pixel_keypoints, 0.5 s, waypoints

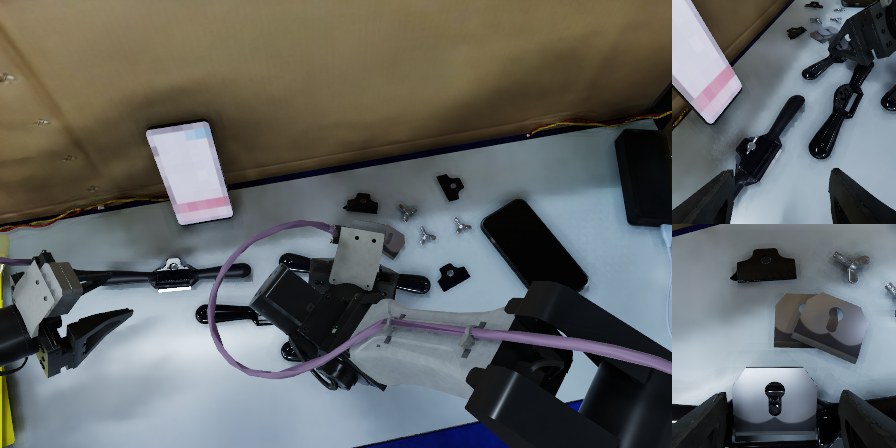R 29 61 758, 16 -37 91, 98 17 -10, 57. L -261 85 653, 74 -28 61, 57 74 -35, 49. Camera 739, 0 -42 -91

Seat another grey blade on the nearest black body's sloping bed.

R507631449489558460550574460 L162672500288643501264576499
